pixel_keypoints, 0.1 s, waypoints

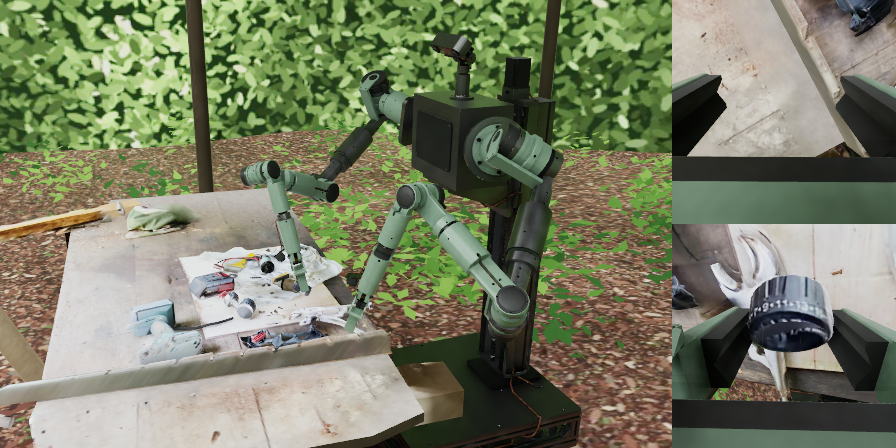R -91 172 1897, 26 96 10, -14 -7 99, 49. L 40 224 1584, -34 85 40, 26 -33 91, 70. Camera 888, 0 -94 -34

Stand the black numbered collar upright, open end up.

R453535508472594511474587505 L536581500522630502513658498
